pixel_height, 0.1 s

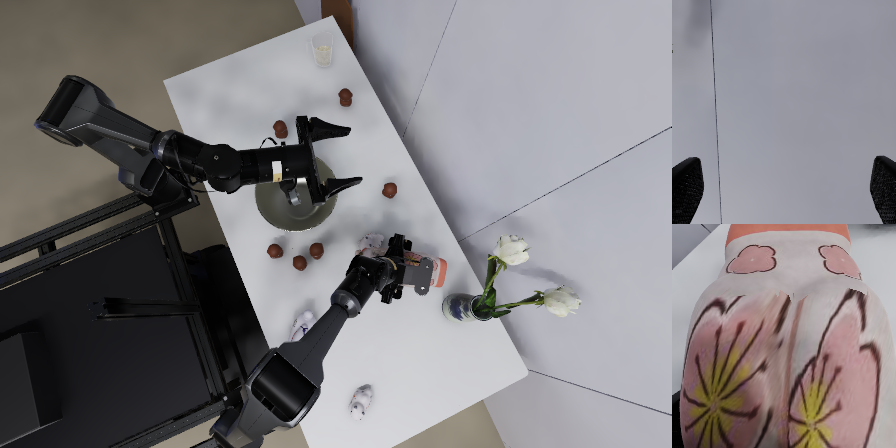R 165 867 99, 46 87 15, -19 27 -94, 89. L 23 577 262, 95 22 21, -21 -1 98, 87. Camera 953, 0 97 23, 100 0 0

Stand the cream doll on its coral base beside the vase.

R404260102522516508459 L348156376500500500501
